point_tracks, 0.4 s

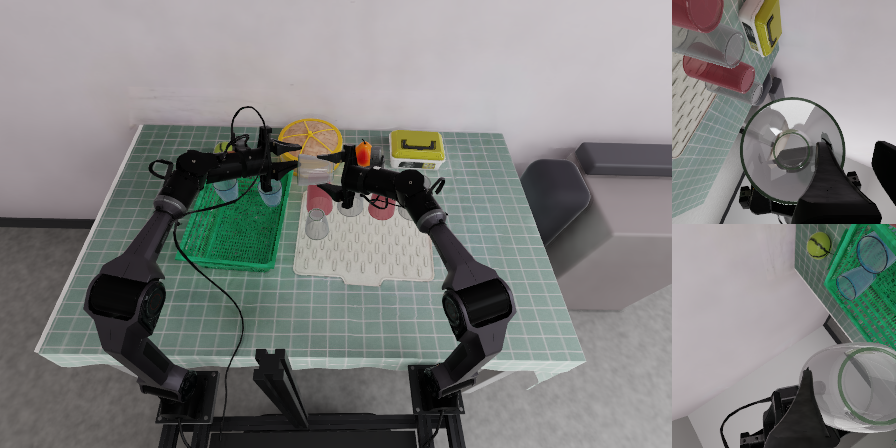R -28 -124 833, -80 -27 54, -2 91 42, 62. L -94 -155 802, 81 -25 53, 9 -84 -54, 33. Camera 926, 3 -56 -83
0: (367.4, 181.7, 0.768)
1: (324.1, 154.0, 0.816)
2: (323.8, 187.8, 0.850)
10: (244.2, 163.9, 0.738)
11: (294.7, 143.9, 0.788)
12: (294.1, 166.2, 0.817)

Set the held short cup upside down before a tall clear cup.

0: (379.3, 181.1, 0.774)
1: (333.8, 162.5, 0.828)
2: (337.7, 187.0, 0.858)
10: (226.7, 163.6, 0.745)
11: (278.4, 149.1, 0.804)
12: (274.9, 170.4, 0.833)
